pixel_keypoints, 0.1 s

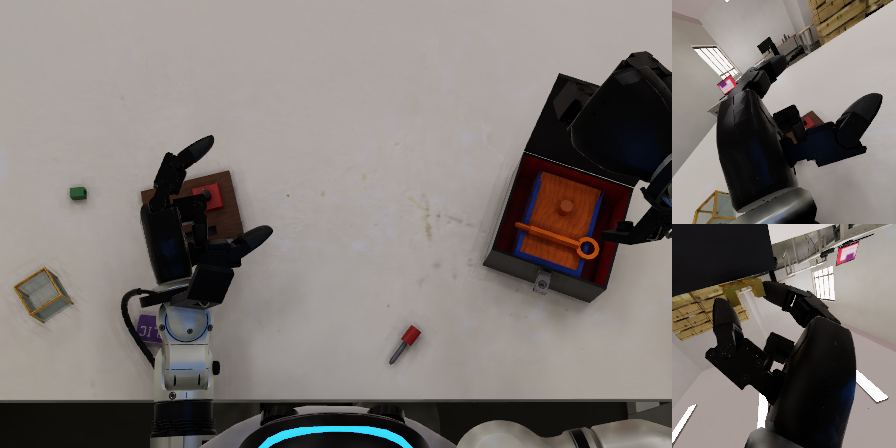R 275 -114 743, 37 -44 82, -90 -39 20, 37, tips 4 61 132, 2 107 128, -40 44 61. L -106 -40 824, 80 -56 21, 52 83 22, 94, tips -11 -29 130, -12 -142 133, -41 -42 56. Camera 874, -1 -34 -94

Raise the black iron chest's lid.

R776390497810335498762308495t500500500 L306539500
